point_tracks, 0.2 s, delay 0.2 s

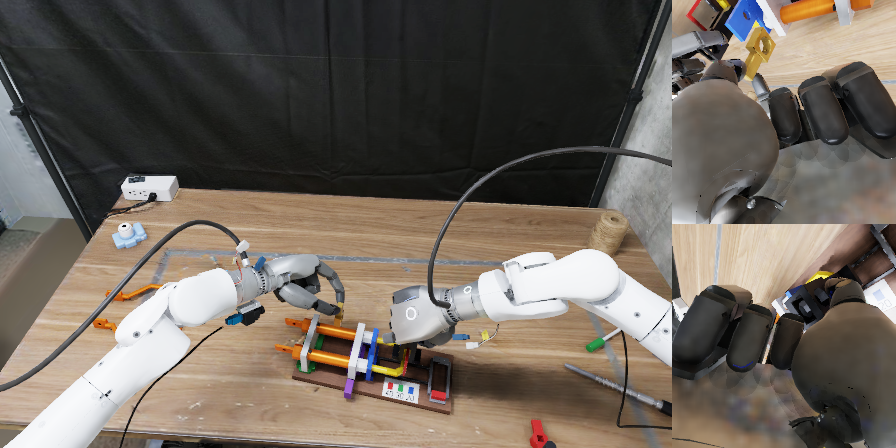R 138 212 849, 13 24 96, 97 16 -17, 28, tips -72 -144 230, -70 -181 231, -31 -138 134, -12 -143 127, 7 -146 125. L 6 147 825, 64 71 30, 18 -52 84, 10, tips -47 161 216, -49 180 218, -18 147 127, 0 152 117, 17 159 112. Camera 836, 1 -75 -66
0: (412.5, 338.0, 0.733)
1: (397.2, 335.4, 0.853)
2: (423.1, 340.7, 0.845)
3: (-0.072, -0.144, 0.230)
4: (-0.070, -0.181, 0.231)
5: (-0.031, -0.138, 0.134)
6: (-0.012, -0.143, 0.127)
7: (0.007, -0.146, 0.125)
10: (295.2, 260.1, 0.789)
11: (341.0, 300.1, 0.837)
12: (338.1, 311.0, 0.813)
13: (-0.047, 0.161, 0.216)
14: (-0.049, 0.180, 0.218)
15: (-0.018, 0.147, 0.127)
16: (0.000, 0.152, 0.117)
17: (0.017, 0.159, 0.112)

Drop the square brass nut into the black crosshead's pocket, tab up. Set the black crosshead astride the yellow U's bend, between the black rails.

0: (409.9, 347.4, 0.747)
1: (402.3, 345.7, 0.864)
2: (412.9, 347.9, 0.861)
4: (-0.070, -0.182, 0.231)
10: (295.1, 260.1, 0.789)
11: (340.5, 301.7, 0.833)
12: (338.5, 309.1, 0.817)
16: (0.000, 0.153, 0.117)
